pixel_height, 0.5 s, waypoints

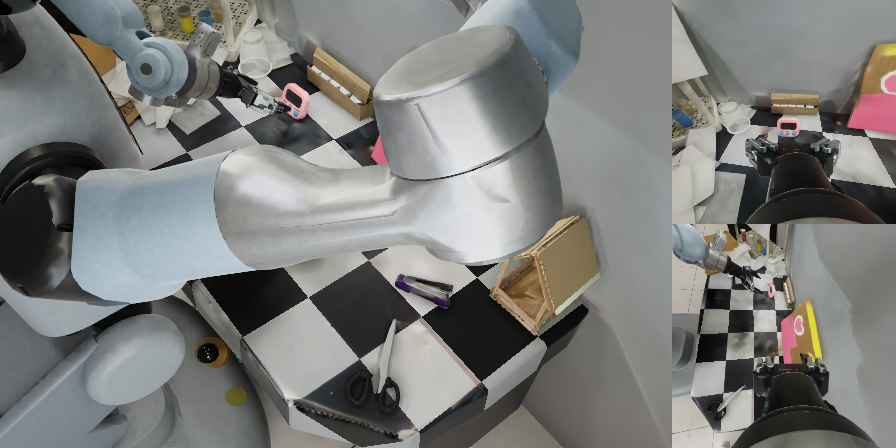R 173 641 717, -8 91 42, 85 -16 50, 60. L -116 854 1011, 56 64 52, 68 0 -73, 102. Camera 930, 1 78 63, 100 -1 0

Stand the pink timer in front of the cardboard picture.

R451119291500500500499 L274096076500500500501
